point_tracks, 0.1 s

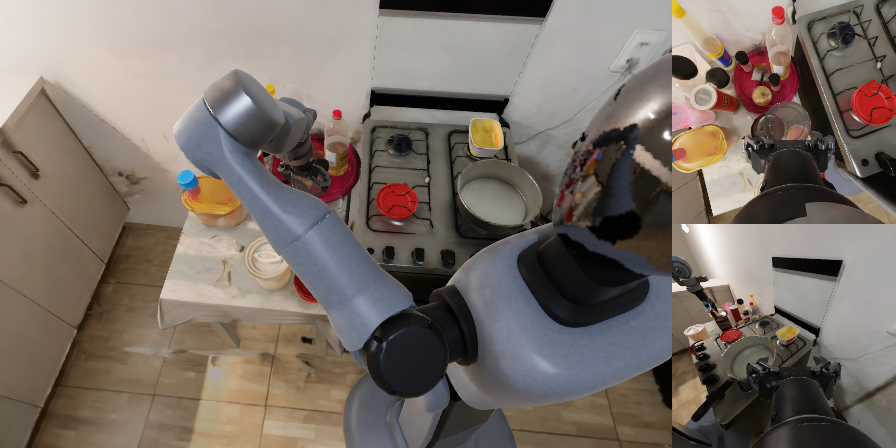R 616 -173 965, -54 -20 81, 74 -58 35, 102. L -76 -101 1111, 8 37 93, 92 33 -21, 99. Camera 1113, 0 -52 -85
0: (655.8, 154.4, 0.867)
1: (582.4, 164.7, 0.944)
2: (608.9, 138.2, 0.986)
10: (301.0, 164.9, 1.000)
11: (328.1, 193.8, 1.099)
12: (288.5, 180.4, 1.124)

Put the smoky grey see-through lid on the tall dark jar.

10: (279.0, 171.3, 1.004)
11: (306.3, 197.4, 1.107)
12: (267.0, 188.3, 1.123)
